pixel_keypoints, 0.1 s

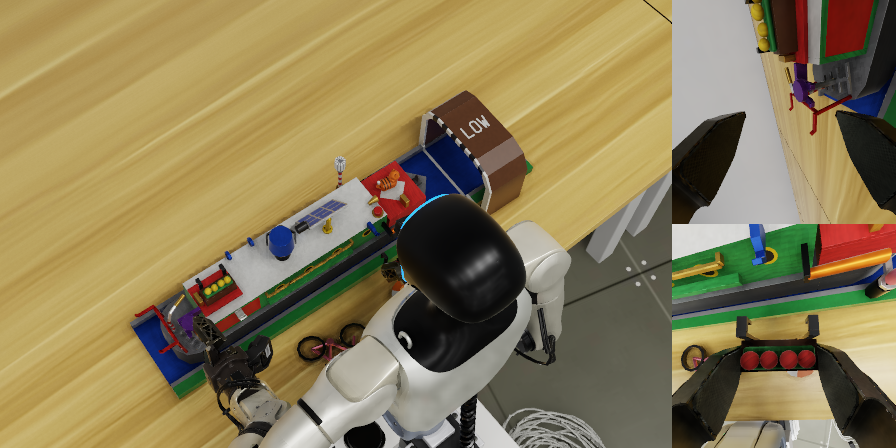R 102 66 1620, -39 12 91, 84 -35 40, 54. L -196 170 1508, -54 -49 68, 12 76 64, 70. Camera 1554, 0 -47 -88

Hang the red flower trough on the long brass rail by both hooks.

R576569494524594495557570493 L407733496381690499360630495
